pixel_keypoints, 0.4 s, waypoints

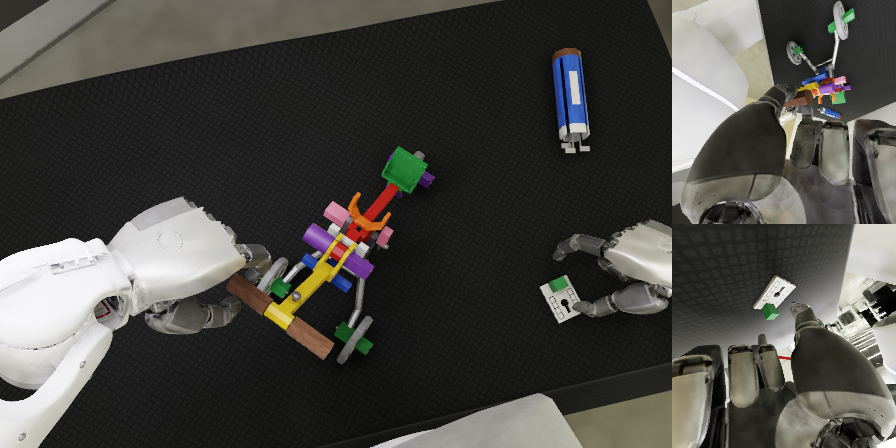R 337 80 908, -49 32 81, 30 93 -19, 62, tips -51 -62 199, -49 -136 200, -20 -77 100, 0 -78 94, 18 -84 82. L -95 69 667, 27 32 91, 50 -85 15, 16, tips -41 84 191, -41 109 192, -22 77 101, -3 78 96, 16 84 85. Camera 940, 0 -26 -97

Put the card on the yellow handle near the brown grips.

R809551505728561501742611508t505490499i504511499r500500500l500500500 L353553500413587498403612502t500500500i500500500r500500500
